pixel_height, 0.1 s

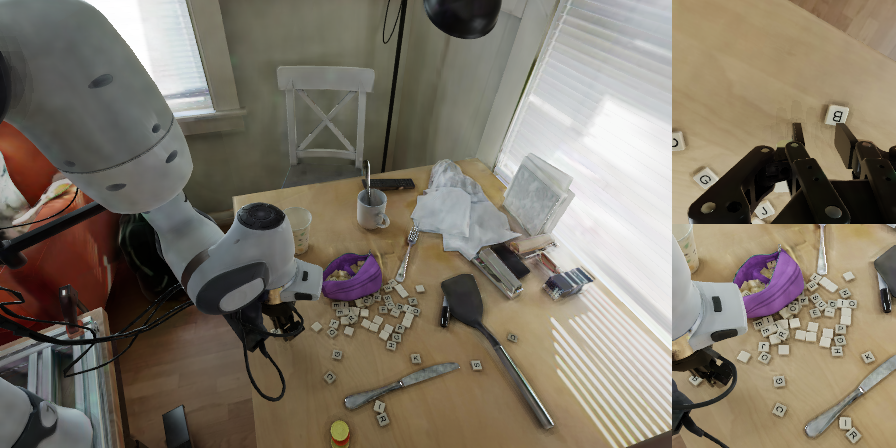R -105 689 375, 1 100 1, -66 0 75, 33. Camera 723, 1 70 72, 100 -1 0

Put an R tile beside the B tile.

R297342043498473501499
